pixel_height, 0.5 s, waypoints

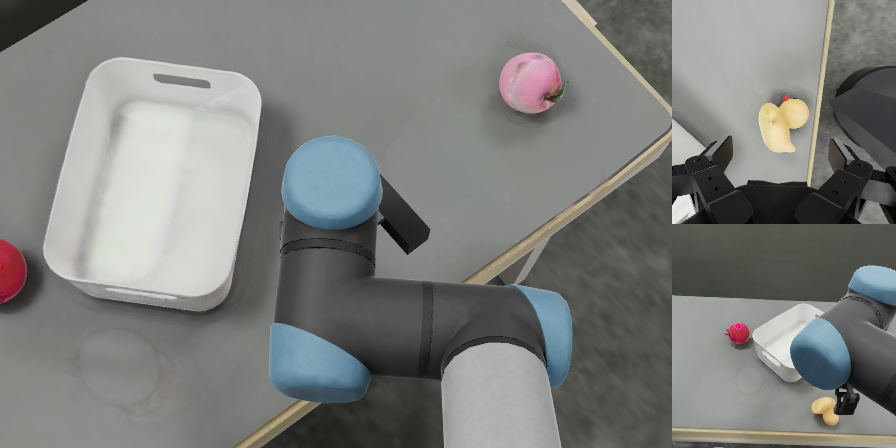R -4 924 286, 0 100 -1, 62 -1 -78, 85. Camera 1038, 0 93 37, 100 0 0

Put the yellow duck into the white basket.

R336320021500502500500
